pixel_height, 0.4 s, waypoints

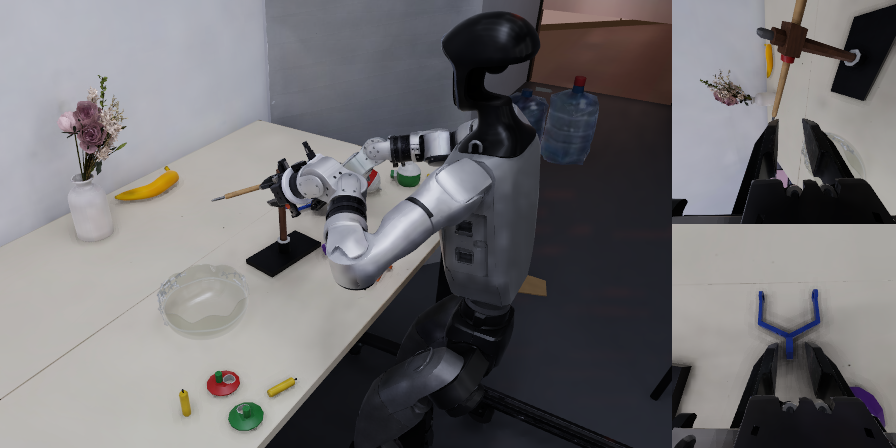R -44 703 1230, -56 76 34, 53 1 85, 29. L -122 519 946, -62 50 60, 45 86 -24, 25. Camera 718, 0 52 85, 100 0 0

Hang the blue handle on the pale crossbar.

R317205015501499499471 L269194200499500499501
